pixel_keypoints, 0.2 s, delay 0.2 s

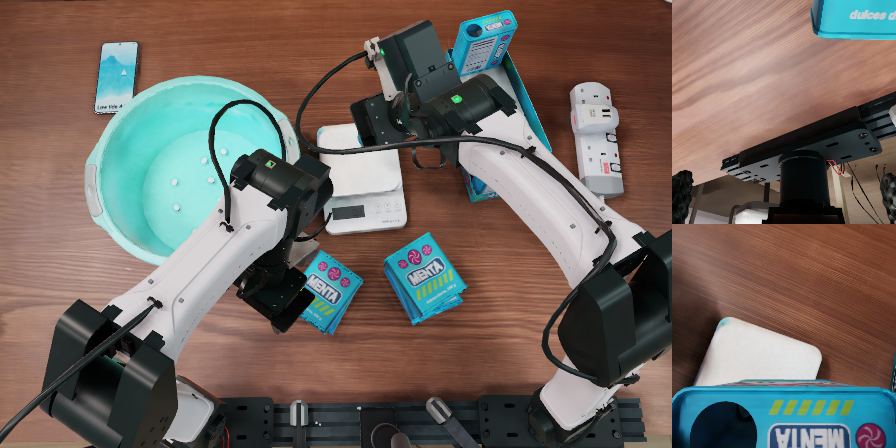R 73 -163 809, -23 -22 95, 90 -41 12, 79. L -112 110 769, -23 59 77, 81 56 -19, 88. Camera 903, -2 -30 -95

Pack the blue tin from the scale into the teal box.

R639286403576289416614265410 L434544497455654497390583498
